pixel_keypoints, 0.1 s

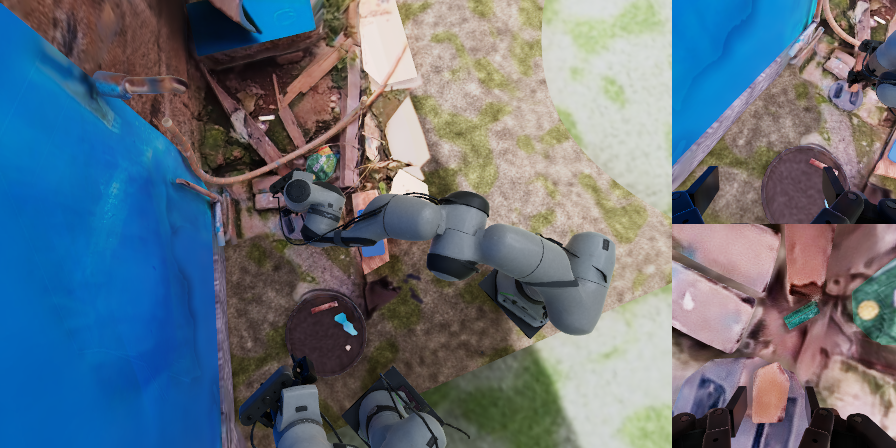R -130 -65 1428, -7 7 99, 81 -57 10, 54. L -128 331 891, -31 -24 92, 73 -68 7, 88. Camera 1429, 0 -13 -99

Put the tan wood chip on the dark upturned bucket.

R462467507453483505472463507
